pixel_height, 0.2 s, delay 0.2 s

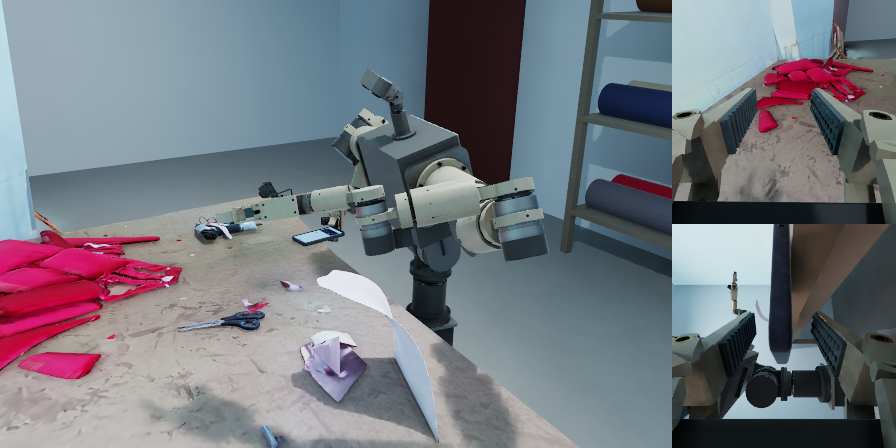R -15 802 2120, -14 0 -99, 0 100 0, 48. L -213 445 1265, -87 28 40, 46 18 87, 46. Base. Head -8 58. Camera 808, 0 34 94, 100 0 0

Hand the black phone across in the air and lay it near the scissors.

R331232005500500500501 L230216363500500500499 B500500500
